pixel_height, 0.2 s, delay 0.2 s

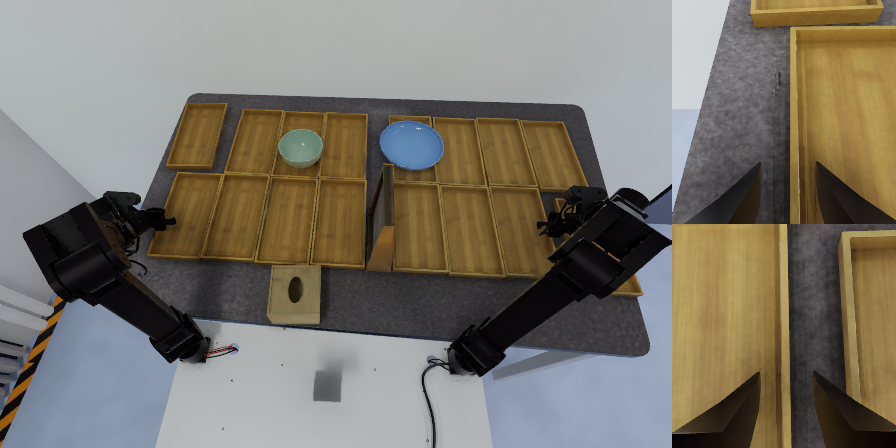R 570 789 448, 2 87 49, 100 1 -7, 31. L -494 792 501, 3 63 78, 100 1 -4, 31. Camera 834, -1 86 50, 100 1 0

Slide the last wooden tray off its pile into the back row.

R578226085500499500502 L151201077494501500501
